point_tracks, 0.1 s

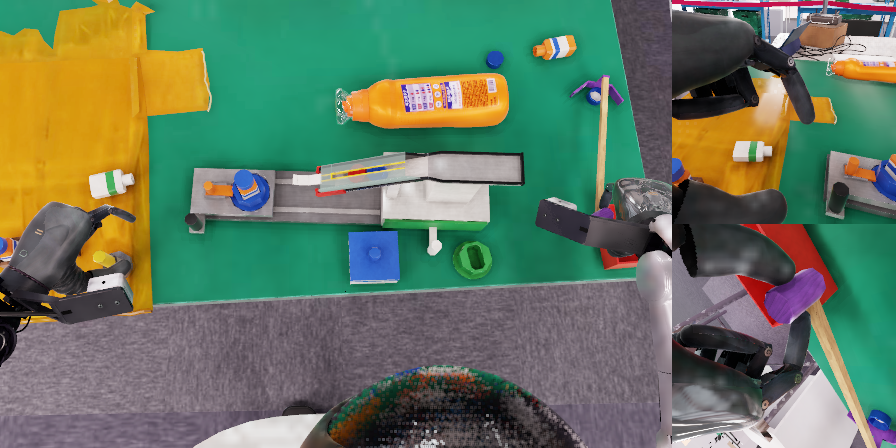R 420 -10 937, 2 20 98, 20 -96 20, 20, tips 27 128 106, 34 123 150, 23 95 76, -2 102 77, -25 106 74. L -293 23 823, 57 -2 82, -11 99 11, 52, tips 49 -116 124, 49 -143 150, 20 -97 66, 0 -104 68, -16 -108 66. Camera 985, 0 -24 -97
0: (639.3, 198.7, 0.819)
1: (601.2, 229.6, 0.933)
2: (604.1, 205.3, 0.941)
3: (0.027, 0.128, 0.106)
4: (0.034, 0.123, 0.150)
5: (0.023, 0.095, 0.076)
6: (-0.002, 0.102, 0.077)
7: (-0.025, 0.106, 0.074)
10: (39.7, 245.1, 0.724)
11: (122.4, 265.9, 0.827)
12: (126.3, 215.0, 0.819)
13: (0.049, -0.116, 0.124)
14: (0.049, -0.143, 0.150)
15: (0.020, -0.097, 0.066)
16: (0.000, -0.104, 0.068)
17: (-0.016, -0.108, 0.066)

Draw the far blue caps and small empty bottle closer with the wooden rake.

0: (633.8, 224.2, 0.812)
1: (596.0, 250.8, 0.926)
2: (598.5, 229.8, 0.933)
3: (0.027, 0.127, 0.107)
10: (39.7, 245.2, 0.724)
11: (122.5, 265.4, 0.826)
12: (126.3, 215.5, 0.819)
13: (0.049, -0.116, 0.125)
